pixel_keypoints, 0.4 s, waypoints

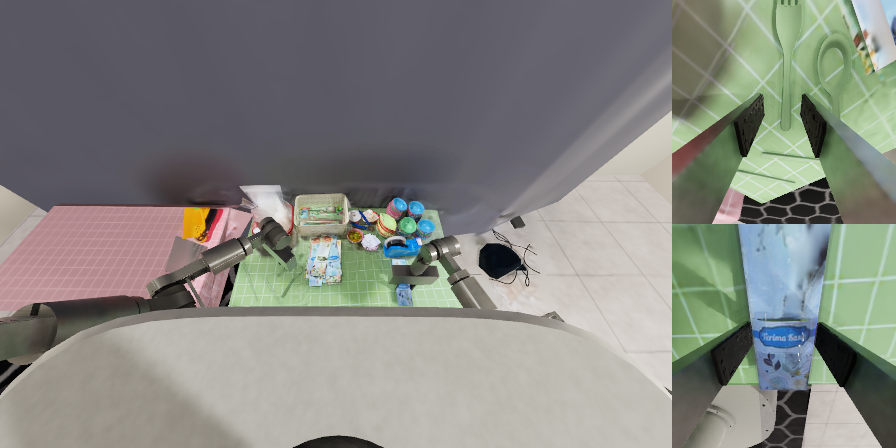R 284 264 962, 0 56 83, 100 2 -1, 59. L -229 181 1007, -1 57 82, 74 56 -37, 35. Base. Camera 973, 1 -57 -82

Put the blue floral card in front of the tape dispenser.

R575578501558593501574594501 L444541504453565506447556501 B500500500
